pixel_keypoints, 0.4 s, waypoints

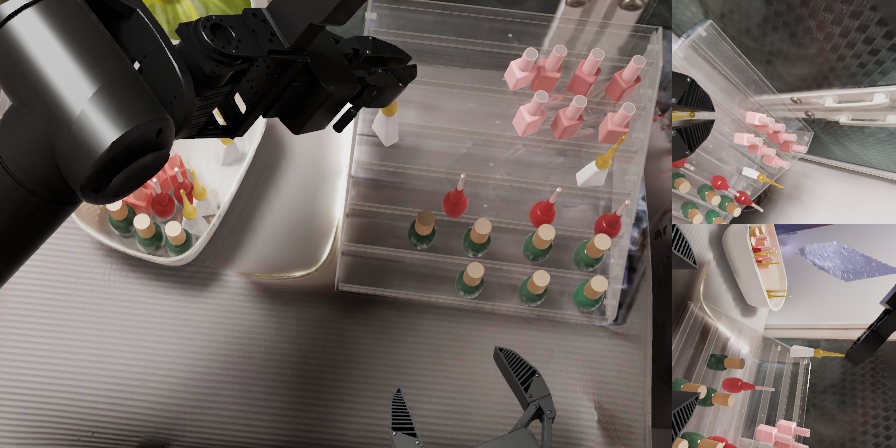R 98 126 888, -36 -78 52, 93 -35 13, 94. L 54 -136 845, 67 -13 73, 48 83 -29, 6. Camera 1026, 0 -33 -94

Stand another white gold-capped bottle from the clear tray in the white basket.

R661867500550733500657668499 L290305533395290535383268532
